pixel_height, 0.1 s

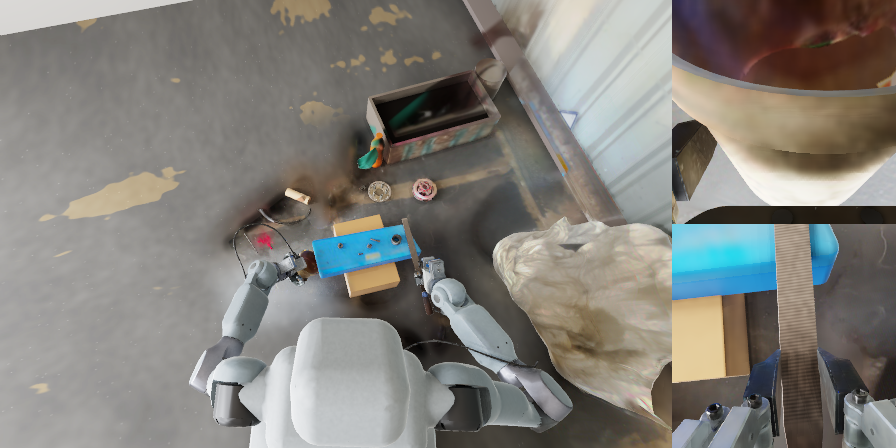R 302 1400 394, -9 87 49, 98 0 18, 24. L -153 1508 440, 37 87 33, 43 16 -89, 94. Camera 1561, -1 92 39, 100 1 0

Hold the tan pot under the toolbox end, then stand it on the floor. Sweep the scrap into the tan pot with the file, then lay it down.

R420271162500500500476 L302267053500500500459
